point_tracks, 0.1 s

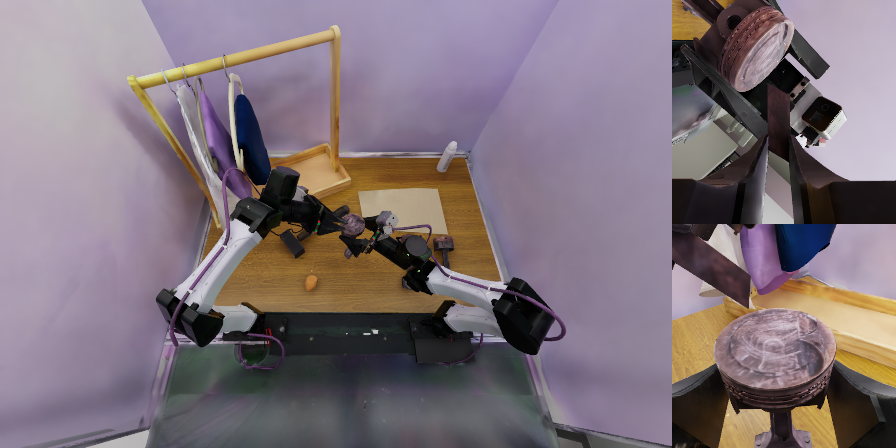R 43 12 827, -82 -56 14, 56 -72 41, 71. L 12 -1 736, 81 10 57, 36 -86 -36, 16. Camera 976, 0 -49 -87
0: (384.3, 251.0, 0.811)
1: (342.0, 239.3, 0.809)
2: (358.4, 217.3, 0.846)
10: (300.5, 218.5, 0.668)
11: (343.1, 217.6, 0.730)
12: (338.2, 229.4, 0.743)

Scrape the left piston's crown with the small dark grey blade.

0: (384.2, 250.9, 0.808)
1: (345.9, 233.5, 0.813)
2: (355.1, 221.3, 0.833)
10: (300.3, 223.7, 0.669)
11: (341.8, 226.1, 0.733)
12: (338.9, 232.5, 0.740)
